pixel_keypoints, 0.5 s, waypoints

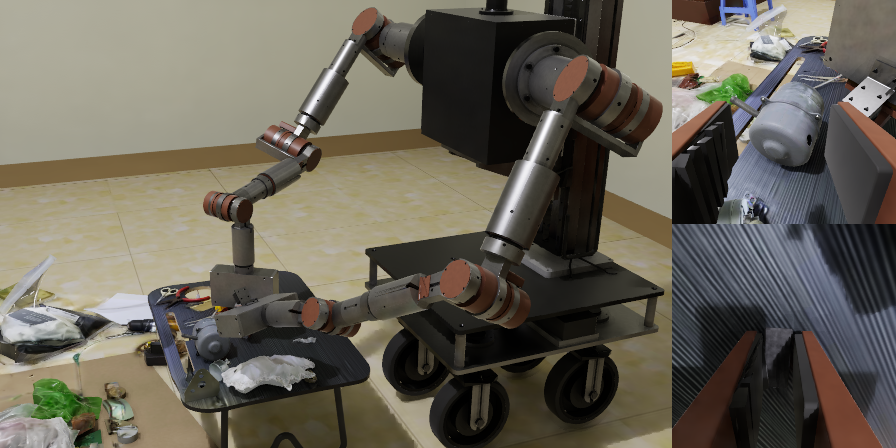R -202 237 1792, -1 94 34, -98 -8 20, 12. L -213 186 1615, -62 10 78, 75 -23 62, 39. Base. Camera 859, 0 -94 -34

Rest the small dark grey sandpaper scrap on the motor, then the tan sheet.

R410586501421661500401658502 L428636500409629501383644499 B500500500
